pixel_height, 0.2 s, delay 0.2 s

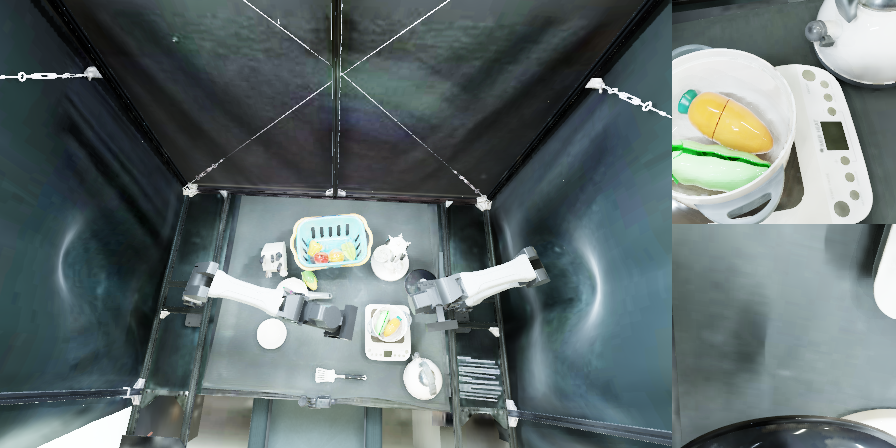R 296 1199 300, -2 98 20, -99 0 -13, 23. L 39 1187 154, 76 64 -13, -21 4 -98, 32. Camera 1331, 0 92 39, 100 0 0

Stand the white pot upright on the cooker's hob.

R424283131500500500477 L341325171494494491499
